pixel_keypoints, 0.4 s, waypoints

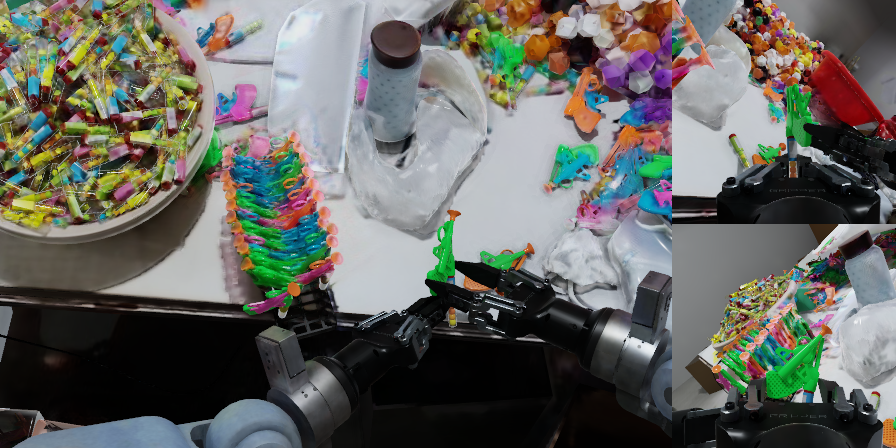R 124 57 1073, -82 -34 46, 56 -33 76, 57. L 127 84 1093, 72 -47 51, 62 9 -78, 10. Camera 1093, 0 -46 -89

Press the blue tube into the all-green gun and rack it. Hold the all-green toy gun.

R703659508597603509611575477 L538718508612617502599609494
